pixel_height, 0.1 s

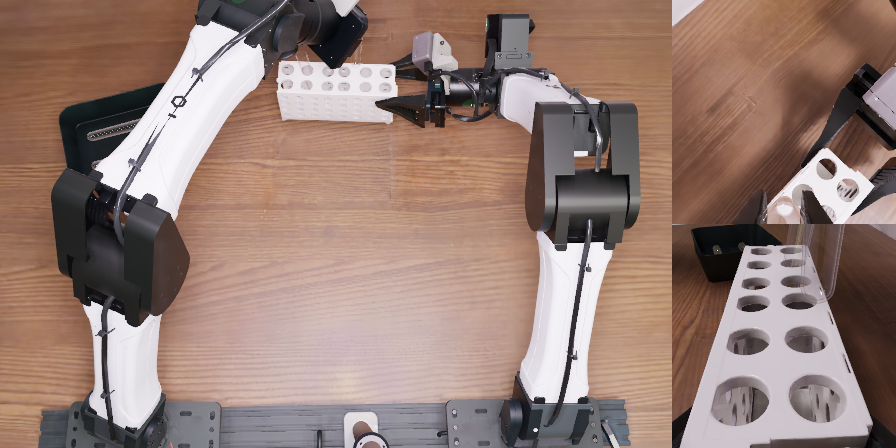R 64 834 434, -98 16 8, 8 1 100, 52. L 19 700 454, 51 75 43, 67 -2 -75, 15. Camera 906, -1 97 26, 100 1 0

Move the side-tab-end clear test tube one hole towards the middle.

R385088073500500500460 L345025213501502501485
